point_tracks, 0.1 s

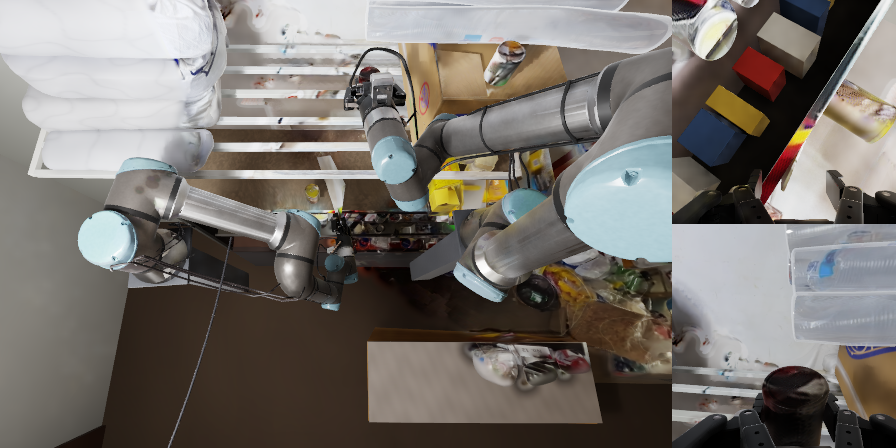R 79 -340 754, -8 -76 65, 100 -9 3, 53. L 17 -35 1494, -14 -89 43, -55 -29 -78, 63. Camera 1434, 0 -28 -96
0: (377.1, 109.4, 0.677)
1: (353.8, 84.7, 0.754)
2: (383.9, 82.5, 0.755)
10: (343.4, 239.5, 1.442)
11: (334.8, 213.9, 1.461)
12: (344.2, 219.3, 1.526)

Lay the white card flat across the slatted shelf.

0: (377.1, 109.3, 0.677)
1: (362.1, 84.0, 0.754)
2: (375.5, 83.0, 0.755)
10: (341.2, 241.5, 1.455)
11: (336.5, 214.7, 1.460)
12: (341.4, 220.4, 1.534)
